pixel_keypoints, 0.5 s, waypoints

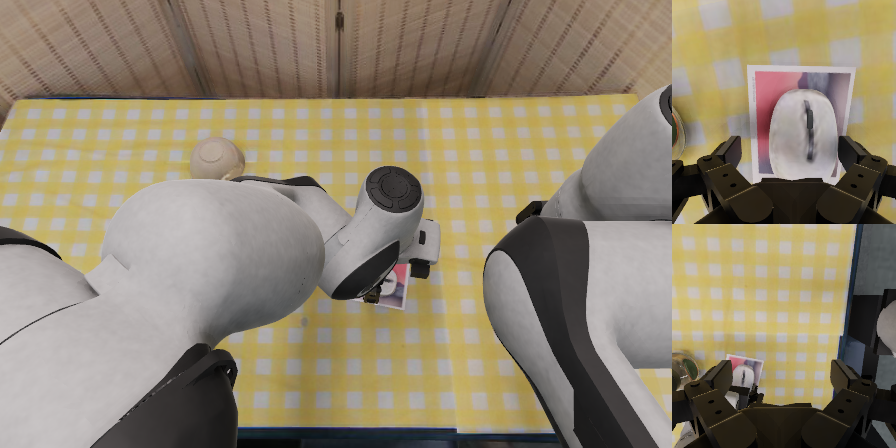R 235 76 573, 1 43 90, 3 90 -43, 85. L 70 84 860, 0 39 92, -15 91 -39, 84. Camera 851, 0 -40 -92

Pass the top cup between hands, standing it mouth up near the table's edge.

R687519555638521542672631549 L528514379524603389532511398
